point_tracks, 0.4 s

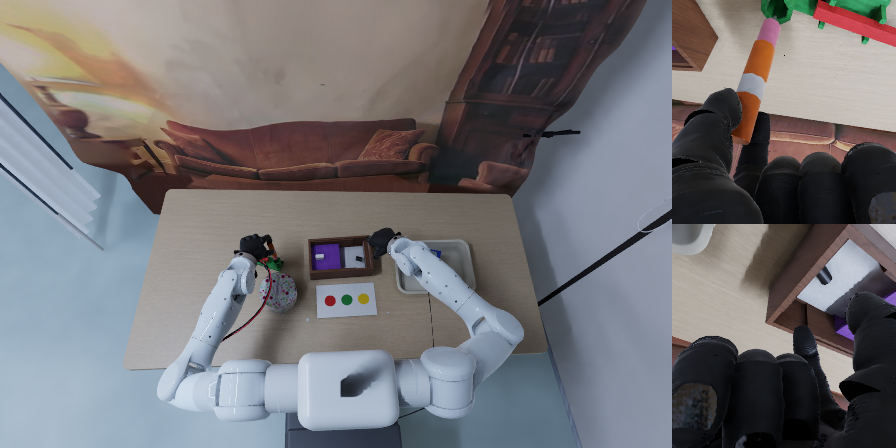R 147 103 1396, -49 58 66, 7 78 -63, 40, tips 2 -125 192, 3 -172 195, -5 -135 119, 4 -134 105, 26 -135 103. L -236 85 1383, 72 11 69, -36 -79 50, 15, tips 21 138 189, 21 165 184, -2 143 106, 14 142 90, 39 133 86. Camera 1410, 0 -50 -87
0: (394.4, 233.5, 1.317)
1: (374.3, 245.0, 1.414)
2: (376.5, 258.1, 1.377)
3: (0.002, -0.125, 0.192)
4: (0.003, -0.172, 0.195)
5: (-0.005, -0.135, 0.119)
6: (0.004, -0.134, 0.105)
7: (0.026, -0.135, 0.103)
10: (243.4, 244.9, 1.301)
11: (270.8, 243.1, 1.392)
12: (273.5, 251.0, 1.374)
13: (0.021, 0.138, 0.189)
14: (0.021, 0.165, 0.184)
15: (-0.002, 0.143, 0.106)
16: (0.014, 0.142, 0.090)
17: (0.039, 0.133, 0.086)

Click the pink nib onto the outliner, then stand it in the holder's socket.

0: (394.4, 233.5, 1.317)
1: (374.3, 244.7, 1.415)
2: (376.6, 258.5, 1.376)
3: (0.003, -0.126, 0.191)
5: (-0.006, -0.136, 0.119)
10: (244.0, 245.9, 1.306)
11: (271.9, 245.6, 1.394)
12: (273.4, 250.0, 1.384)
14: (0.021, 0.166, 0.184)
